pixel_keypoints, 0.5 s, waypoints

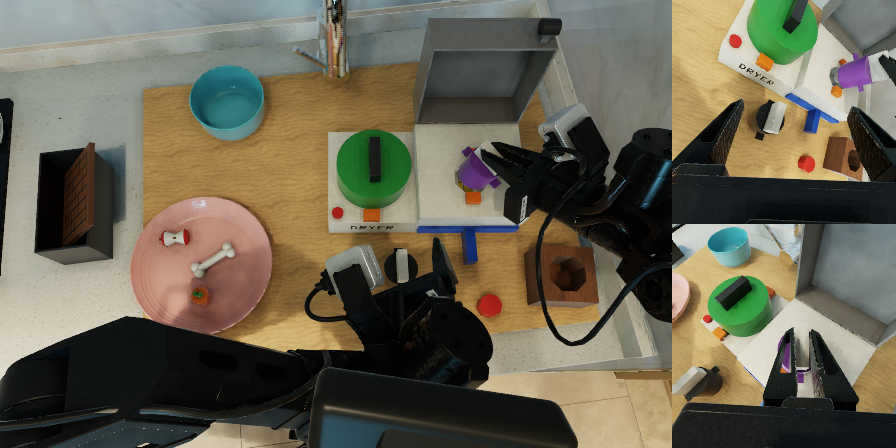R 193 -83 589, -59 -53 61, 78 -57 25, 12. L 75 47 564, 9 -63 77, 81 -40 -42, 92. Camera 702, 0 -30 -95

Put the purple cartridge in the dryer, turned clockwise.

R745473500651405503663393497 L587716559618585589524589503
